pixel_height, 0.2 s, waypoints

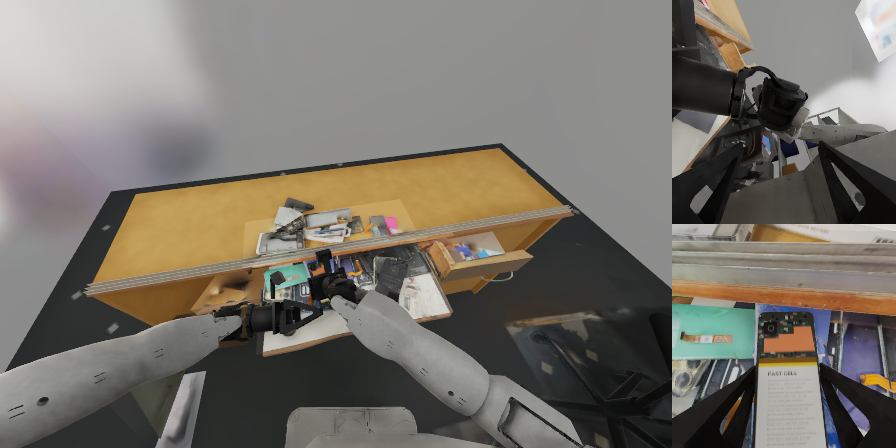R -40 706 343, -28 77 58, 93 8 35, 71. L -46 556 188, 99 -7 10, -3 -94 -35, 89. Base. Camera 727, 0 77 63, 100 0 0

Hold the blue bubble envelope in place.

R324279019499500499459 L317312171500500500501
